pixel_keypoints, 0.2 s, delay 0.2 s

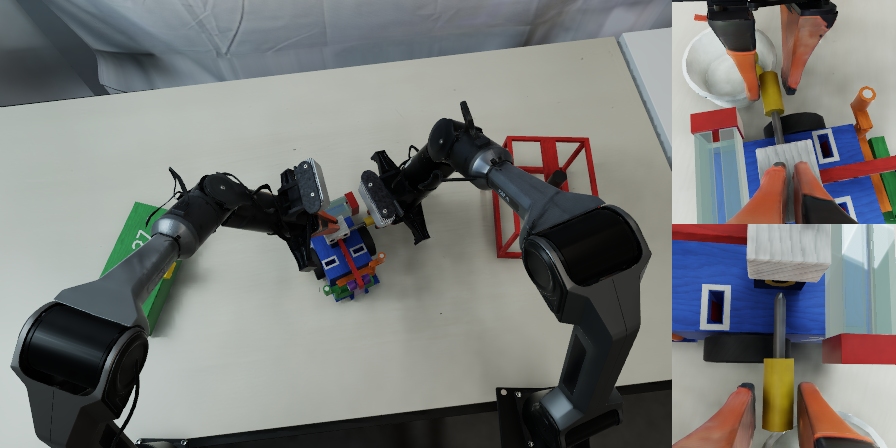R 72 -13 861, -43 45 79, -41 -87 27, 14. L -9 3 812, 70 13 70, 22 89 -39, 0. Camera 867, -4 -39 -92

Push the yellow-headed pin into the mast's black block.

R580434503545496505541481500 L437493513495519514492503514
